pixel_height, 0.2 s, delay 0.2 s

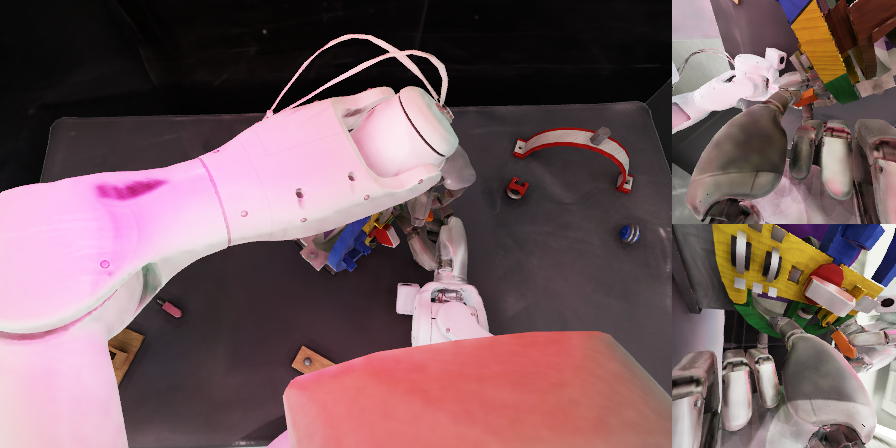R 109 711 321, -72 -5 69, -62 -41 -67, 12, tips -43 -84 195, -42 -103 195, -25 -78 97, -5 -81 91, 14 -87 81. L 126 622 262, -16 97 -16, 63 22 75, 10, tips -42 85 192, -43 104 192, -27 76 99, -5 79 94, 13 84 84. Camera 803, 0 93 37, 100 0 0

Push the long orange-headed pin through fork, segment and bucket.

R403201093500500500488t500500500i500500500m500500500 L421210181500500500490t500499500i500500500m500500500
